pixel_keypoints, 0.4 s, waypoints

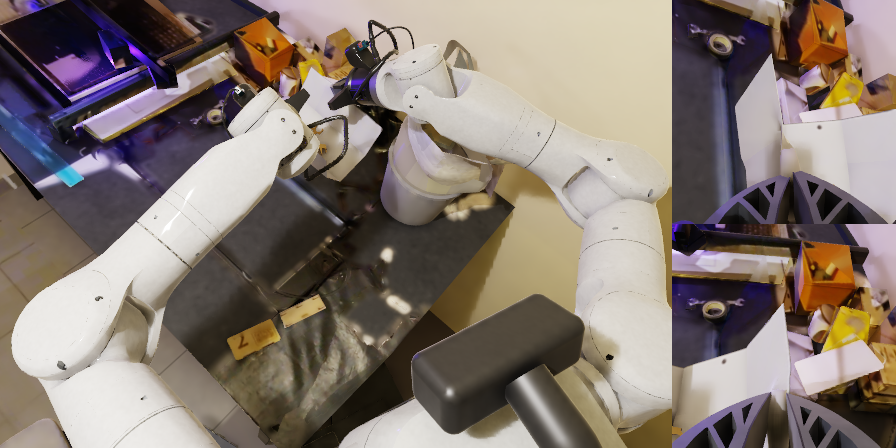R 5 -269 899, -54 -24 81, 74 -60 31, 9. L -111 -191 825, -13 -30 95, 72 -68 -12, 9. Camera 940, 17 -49 -86

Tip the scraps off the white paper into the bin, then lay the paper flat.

R585218454538228458546220455 L489281449488263449481276452
